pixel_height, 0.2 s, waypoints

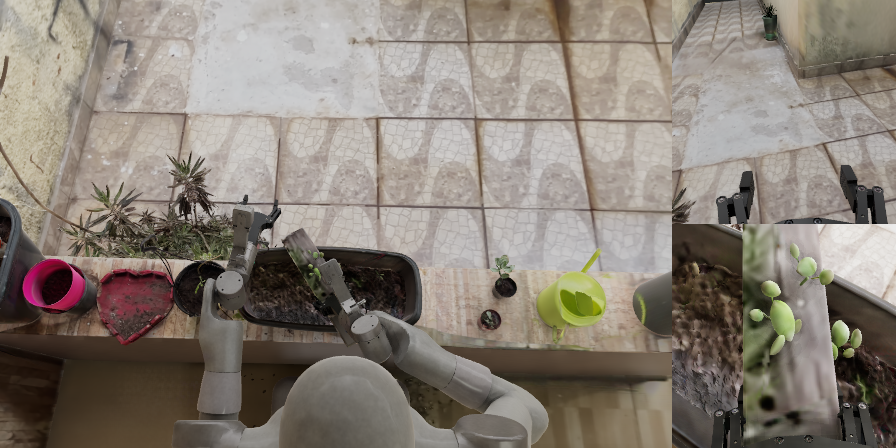R -7 1205 292, -34 76 56, 85 0 53, 60. L -183 1141 509, 16 25 96, 99 1 -17, 71. Camera 1398, 1 93 37, 100 -1 0

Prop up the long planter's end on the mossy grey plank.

R331289211502500502489
